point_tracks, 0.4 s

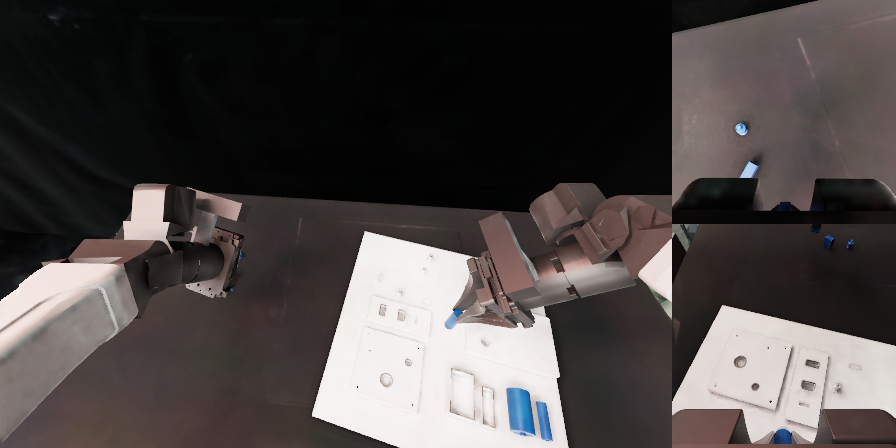R 192 138 435, -72 42 55, 2 -78 62, 12. L -189 105 516, 18 8 98, 94 28 -20, 6. Camera 550, 2 -63 -78
0: (552.9, 292.1, 0.369)
1: (465.4, 325.7, 0.425)
2: (460.0, 304.7, 0.445)
10: (184.0, 292.6, 0.399)
11: (237.3, 284.8, 0.514)
12: (224.5, 280.1, 0.519)

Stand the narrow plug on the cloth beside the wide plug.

0: (552.9, 292.2, 0.369)
1: (464.3, 321.6, 0.428)
2: (461.0, 308.7, 0.441)
10: (166.8, 302.7, 0.414)
11: (222.7, 294.2, 0.528)
12: (213.8, 290.0, 0.532)
